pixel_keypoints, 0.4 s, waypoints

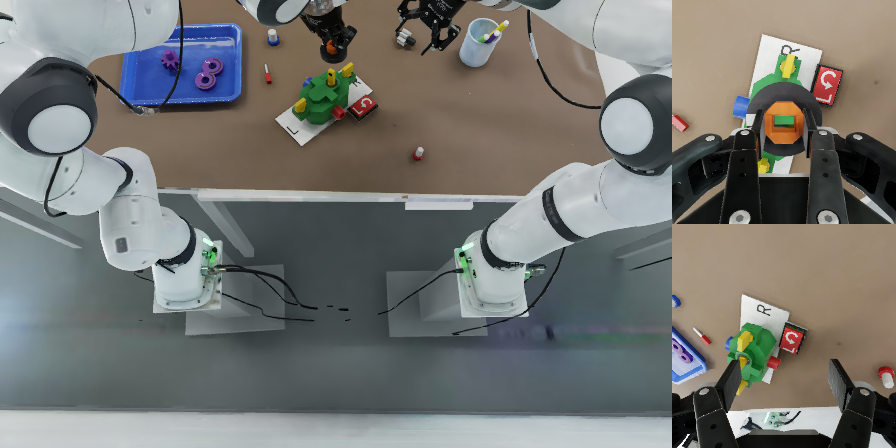R 178 -438 995, -43 30 85, 77 62 17, 78. L -7 -414 957, 15 13 98, 83 52 -20, 32. Camera 1001, 1 -31 -95

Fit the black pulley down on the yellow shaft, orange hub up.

R605171501557206500590251501 L487204533499250533491245526
